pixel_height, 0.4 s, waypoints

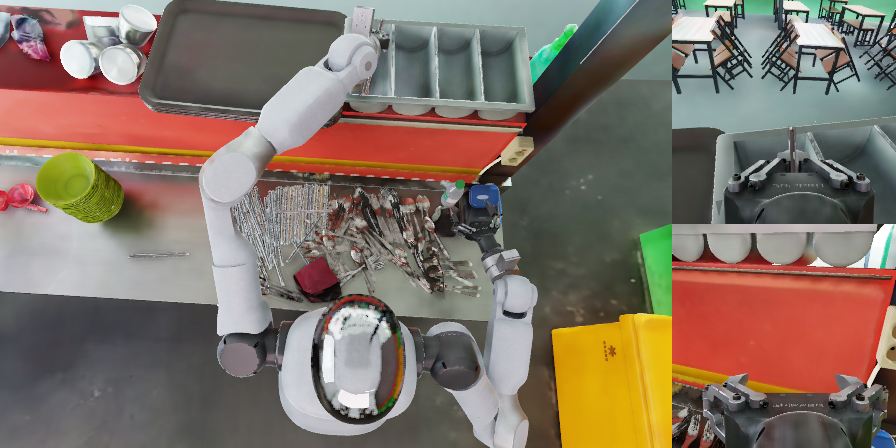R 397 1035 390, -21 25 95, 97 -3 23, 102. L 121 800 784, 28 55 79, 96 -9 -28, 8. Camera 1315, 1 95 30, 100 -1 0

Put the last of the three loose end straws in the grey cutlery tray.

L378037499499499503492
